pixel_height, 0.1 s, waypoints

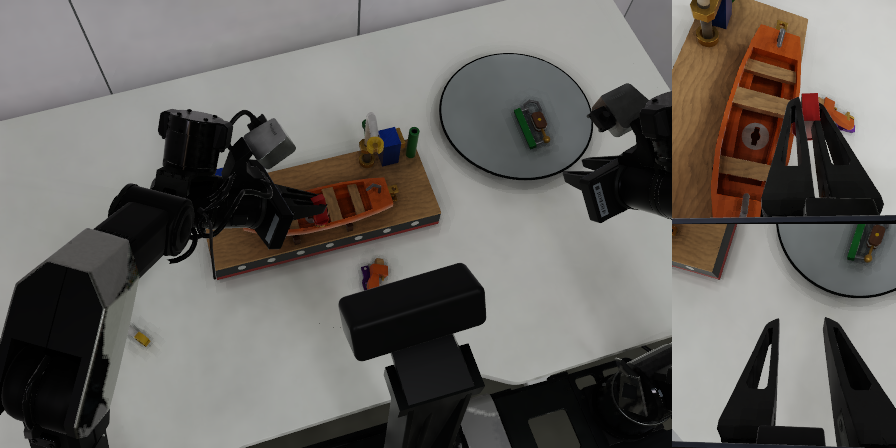R 285 721 433, -36 72 59, 86 0 51, 28. L -24 779 420, 83 49 26, 43 -27 -86, 9. Camera 902, 0 89 45, 100 0 0

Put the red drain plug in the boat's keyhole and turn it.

R584168184501501500501 L310193115530520507491
